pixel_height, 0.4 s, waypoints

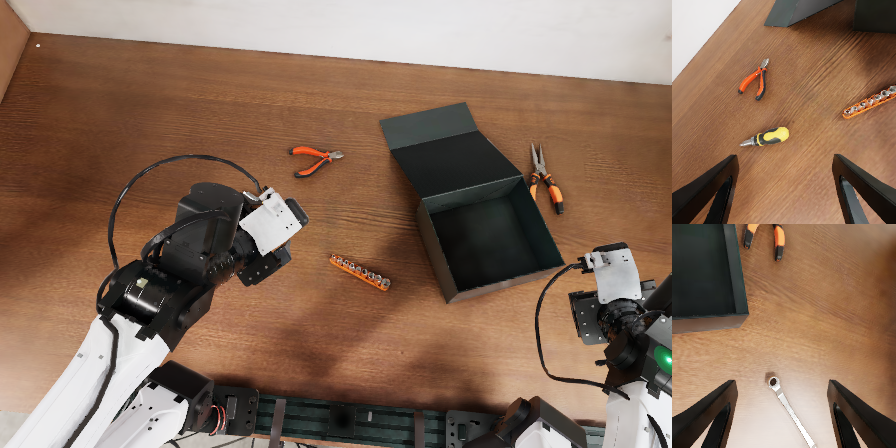R 414 663 168, 31 77 55, 91 -42 7, 61. L -90 620 260, 36 71 61, 60 33 -73, 67. Camera 803, 1 92 39, 100 -1 0

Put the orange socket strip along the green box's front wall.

R651319135457469510493 L311224180485549528493
